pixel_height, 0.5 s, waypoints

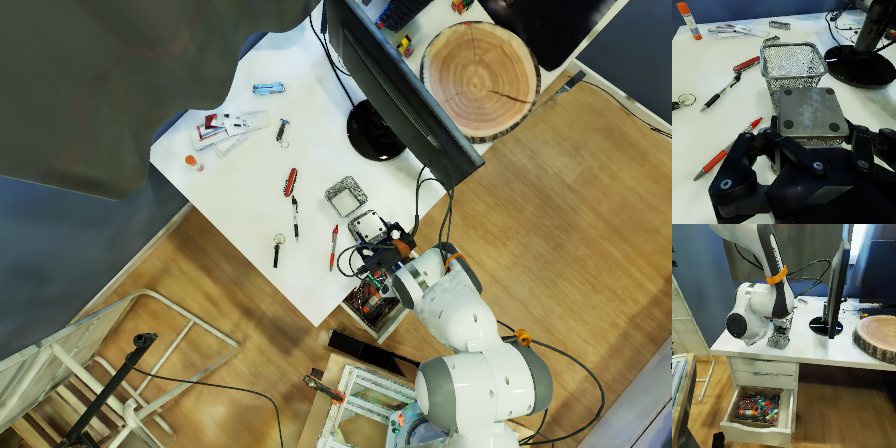R 97 1394 138, -45 53 71, 85 1 53, 76. Camera 1474, 0 99 10, 100 0 0

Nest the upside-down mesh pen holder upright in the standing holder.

R370229104501467500460
